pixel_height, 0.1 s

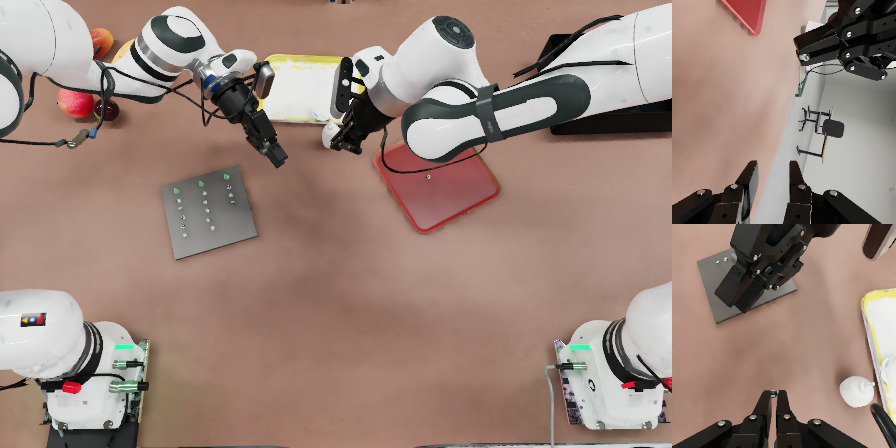R -9 858 499, -51 86 -2, 9 7 99, 8. L -130 863 467, 60 30 -74, 29 -94 -15, 30. Camera 1045, -1 94 35, 100 1 0

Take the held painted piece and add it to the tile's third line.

R323143203508490526492 L296144202485489468499
